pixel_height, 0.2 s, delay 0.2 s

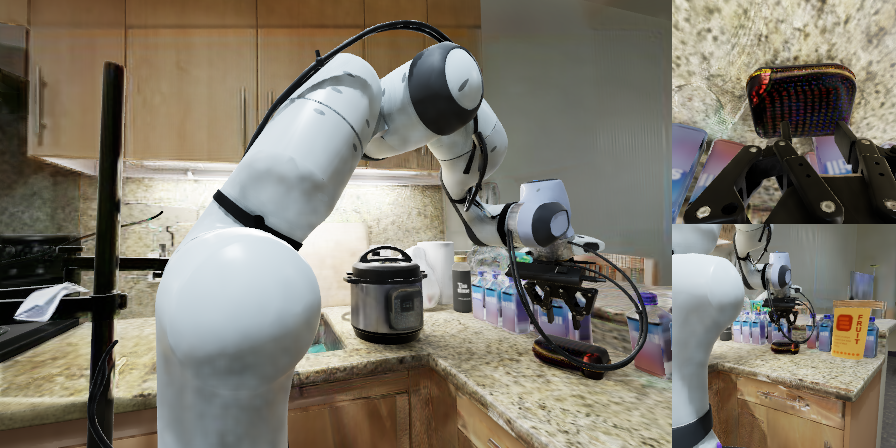R 545 221 661, 25 95 16, -53 0 85, 46. Camera 334, 0 -3 100, 100 2 0

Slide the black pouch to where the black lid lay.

R569338068500500499500
